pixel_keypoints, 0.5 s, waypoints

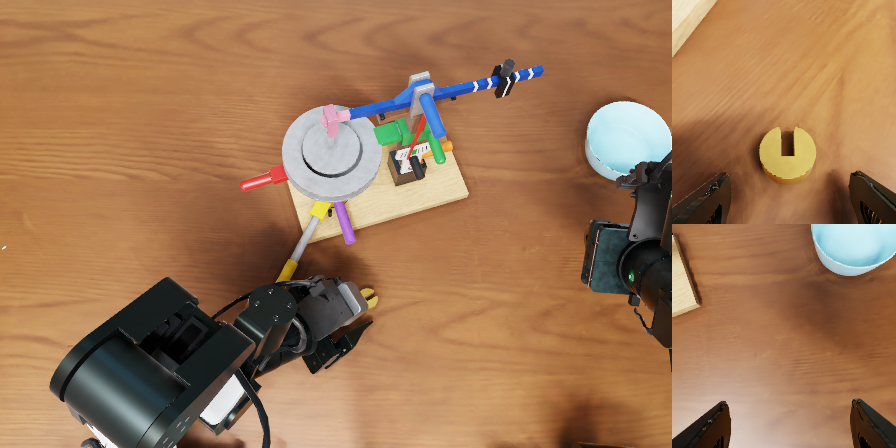R 308 17 734, 5 -26 96, 100 8 -3, 53. L 23 114 895, 74 -24 63, 51 81 -29, 55. Camera 898, 0 -33 -94

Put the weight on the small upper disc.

R823578500742519500812527500 L459662507543651504513577505
